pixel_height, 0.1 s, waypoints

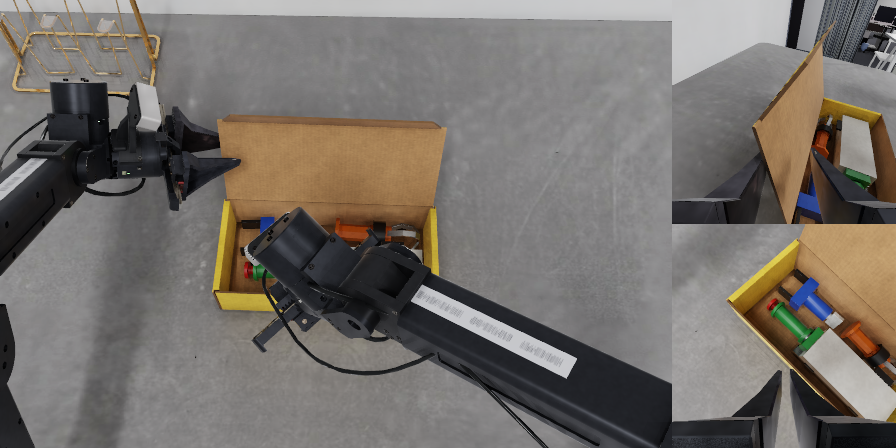R -31 702 277, -28 87 40, 73 -7 68, 6. L -129 693 455, 93 28 23, 28 -13 -95, 34. Camera 853, 1 89 45, 100 -1 0

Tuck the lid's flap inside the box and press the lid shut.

R285291164510526516495 L224164169528514509499
